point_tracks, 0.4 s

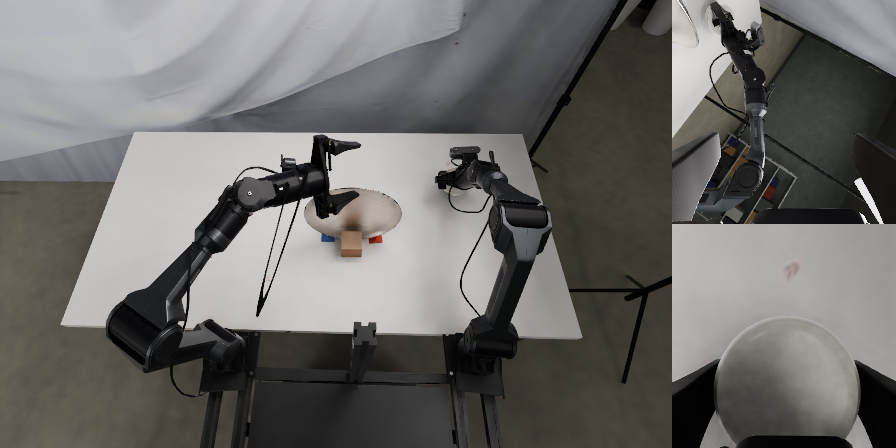R 376 -134 1139, 1 -1 100, 100 -1 -1, 87. L 31 -106 723, 85 -27 46, -1 -87 -50, 97. Camera 994, -2 -47 -88
0: (469.6, 176.8, 1.019)
1: (438.6, 181.6, 1.139)
2: (472.9, 181.2, 1.139)
10: (297.8, 184.2, 0.668)
11: (352.1, 142.1, 0.693)
12: (351.1, 197.5, 0.752)

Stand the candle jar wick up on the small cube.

0: (465.1, 161.1, 0.925)
1: (435.5, 150.2, 1.034)
2: (466.6, 152.8, 1.037)
10: (297.9, 184.2, 0.667)
11: (352.3, 141.7, 0.692)
12: (351.3, 197.5, 0.752)
